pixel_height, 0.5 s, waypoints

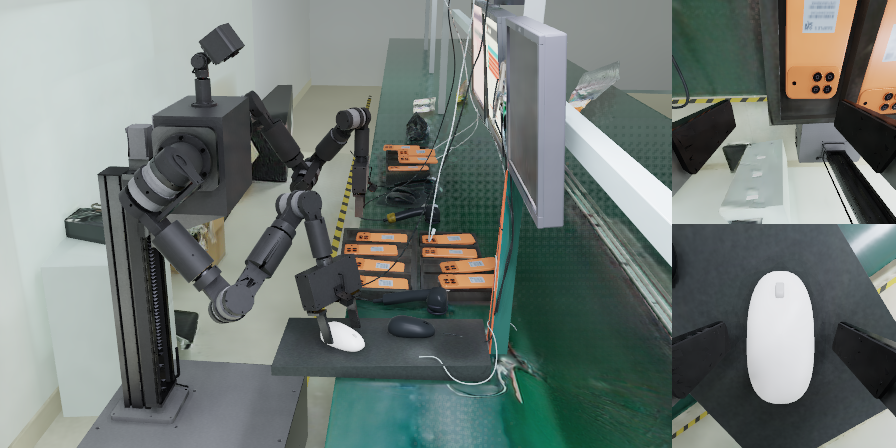R 13 787 1452, 24 95 -19, -66 2 -75, 86. L 78 747 2192, -1 100 -2, -10 -2 -99, 86. Camera 846, 0 34 94, 100 0 0

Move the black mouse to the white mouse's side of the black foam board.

R342315097500500500499 L360209099500500500500
